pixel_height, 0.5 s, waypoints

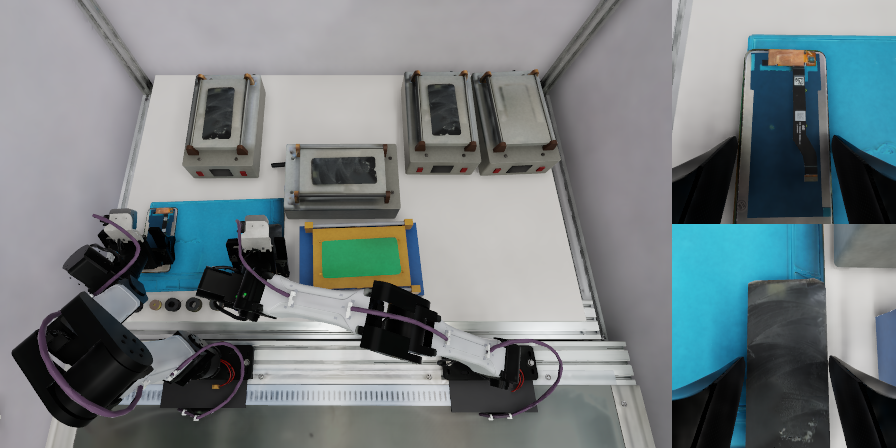R -166 809 220, -2 58 82, 100 -1 3, 68. L -437 820 255, -3 49 87, 100 -2 5, 75. Camera 844, 0 94 34, 100 0 0

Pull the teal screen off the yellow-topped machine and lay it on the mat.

R267254025499499498494 L154239024500500500484
